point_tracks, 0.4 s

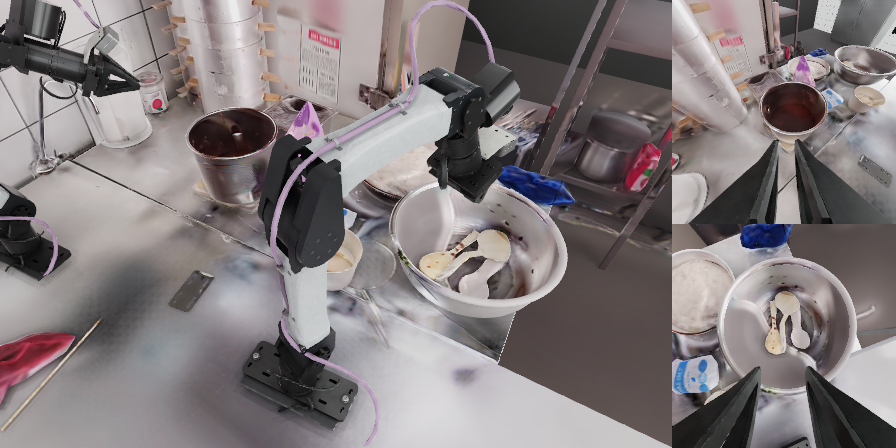R 229 -59 790, 34 42 84, 63 56 -53, 44. L -420 -290 942, 80 12 58, 38 66 -65, 15. Camera 783, 2 -70 -71
0: (460.5, 151.4, 0.689)
1: (453.7, 180.5, 0.807)
2: (482.7, 199.7, 0.773)
10: (65.5, 64.5, 0.872)
11: (133.1, 87.2, 0.930)
12: (131.6, 79.5, 0.953)

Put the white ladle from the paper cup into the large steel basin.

0: (455.5, 151.9, 0.688)
1: (449.2, 181.0, 0.807)
2: (478.7, 200.5, 0.772)
10: (65.5, 64.6, 0.872)
11: (133.0, 87.3, 0.931)
12: (131.6, 79.6, 0.953)
